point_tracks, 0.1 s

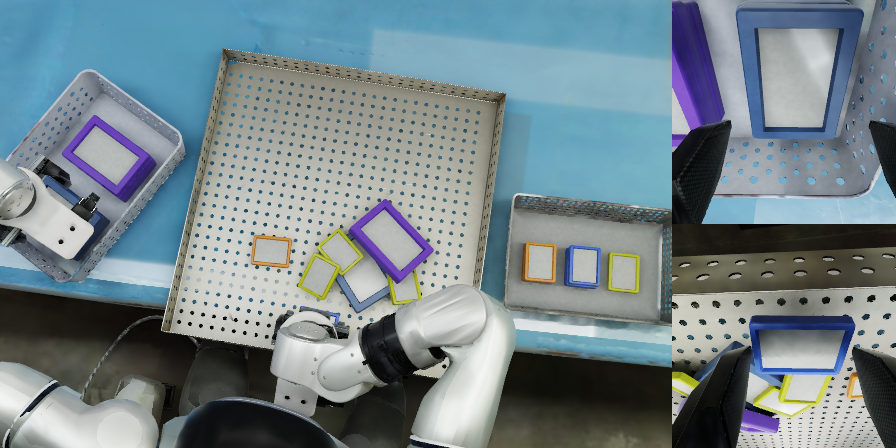R -25 129 909, 6 -4 100, -98 -21 5, 57. L -373 -16 907, -12 11 99, -60 79 -16, 78. Camera 966, 0 -19 -98
0: (307.0, 344.5, 0.790)
1: (345.7, 331.5, 0.907)
2: (287.0, 318.5, 0.911)
10: (13.0, 197.4, 0.788)
11: (18.3, 241.8, 0.899)
12: (69.1, 181.8, 0.915)

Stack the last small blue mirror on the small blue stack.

0: (305.7, 342.9, 0.788)
1: (337.9, 328.5, 0.906)
2: (293.5, 318.4, 0.909)
10: (12.7, 195.1, 0.786)
11: (19.1, 239.5, 0.897)
12: (70.0, 179.3, 0.912)
